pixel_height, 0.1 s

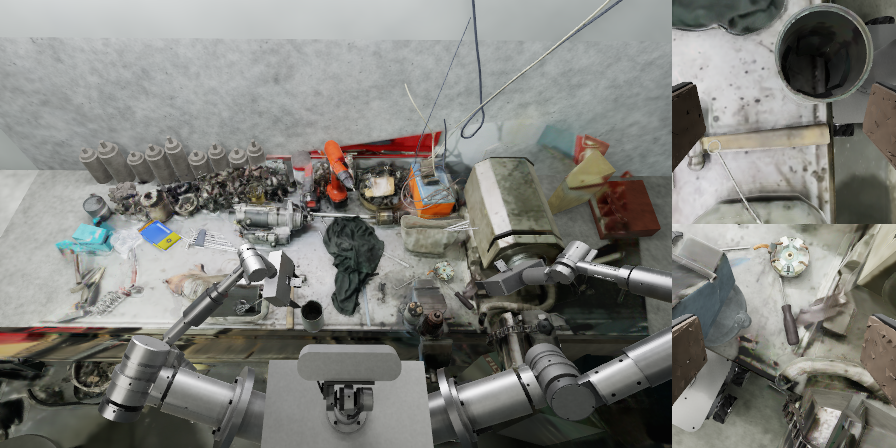R 478 1106 536, -19 90 39, 90 0 44, 78. L -128 1197 530, 38 93 1, -6 3 -100, 78. Camera 1373, 0 83 56, 100 0 0

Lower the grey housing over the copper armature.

R491280267500500500500 L310293175497523495500
